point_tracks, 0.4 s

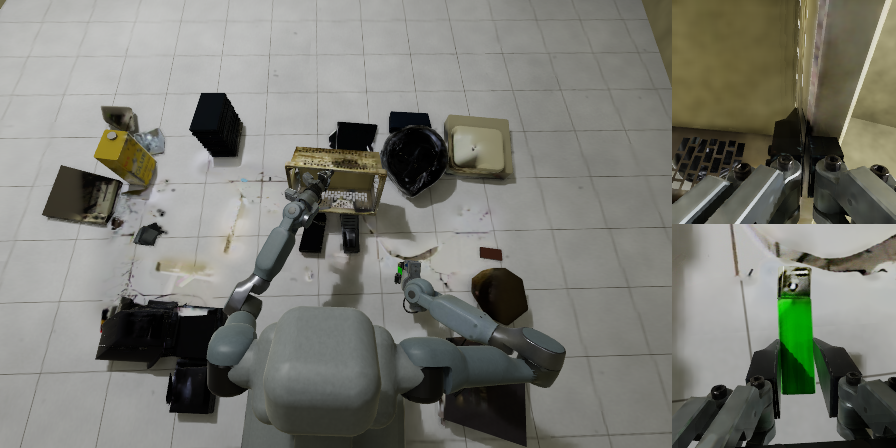R 280 218 1304, 1 -3 100, 100 5 -1, 22. L -5 -235 1242, 48 -69 55, 4 -61 -79, 2. Camera 1464, 2 -33 -94
0: (407.0, 280.4, 1.184)
1: (395.8, 274.0, 1.304)
2: (405.5, 274.5, 1.304)
10: (320.0, 185.0, 1.176)
11: (334.8, 165.1, 1.233)
12: (334.6, 169.2, 1.251)

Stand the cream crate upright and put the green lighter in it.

0: (410.4, 280.5, 1.158)
1: (401.5, 273.8, 1.278)
2: (406.2, 274.2, 1.278)
10: (318.1, 200.8, 1.108)
11: (333.5, 182.5, 1.182)
12: (333.3, 186.7, 1.195)
